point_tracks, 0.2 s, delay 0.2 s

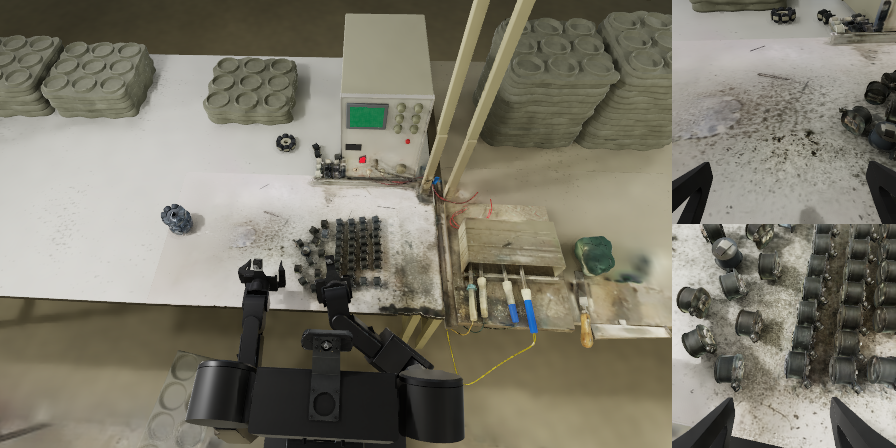R -12 187 1241, -7 -9 99, 99 -15 6, 59. L -231 130 1297, 3 -64 77, 100 4 -1, 99. Camera 1268, -1 -52 -86
0: (335.0, 293.4, 1.122)
1: (319.9, 285.2, 1.239)
2: (344.6, 281.3, 1.243)
10: (259.1, 291.7, 1.205)
11: (283.7, 264.2, 1.296)
12: (247.7, 262.8, 1.298)

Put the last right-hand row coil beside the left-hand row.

0: (360.0, 300.6, 1.094)
1: (340.7, 289.8, 1.209)
2: (366.1, 284.7, 1.216)
